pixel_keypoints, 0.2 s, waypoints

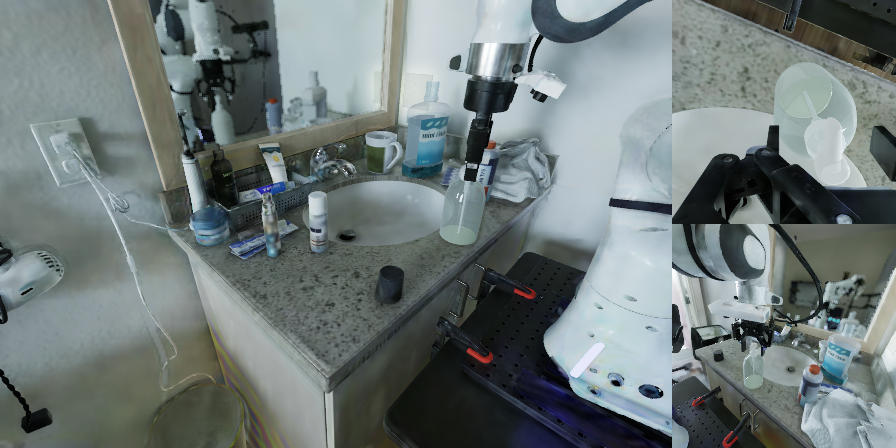R 261 -101 628, 1 87 50, -42 45 -78, 69. Camera 379, -1 -87 -50

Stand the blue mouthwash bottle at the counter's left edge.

R648323498637410495634431502
